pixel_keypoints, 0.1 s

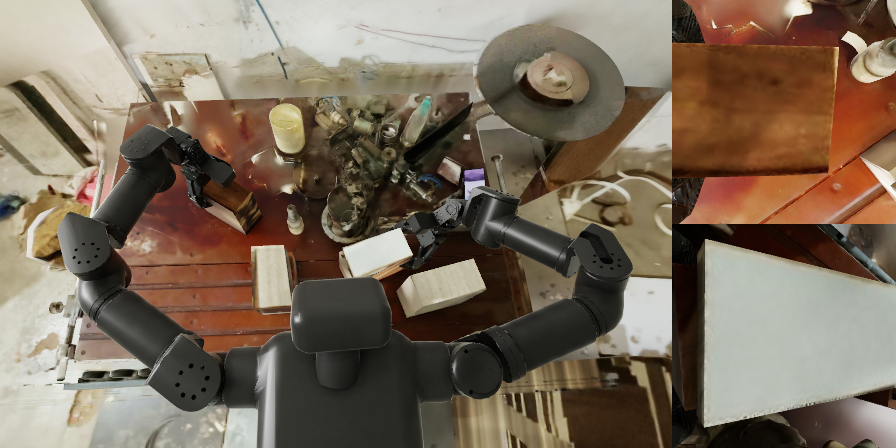R 170 91 1131, -58 51 63, -37 -86 36, 75. L -341 -85 1140, 11 43 90, -54 78 -30, 82. Camera 1156, -1 -38 -93

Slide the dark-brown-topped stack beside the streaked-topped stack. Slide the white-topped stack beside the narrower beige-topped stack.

R592513501567560506557528498 L369429498377475501394447494
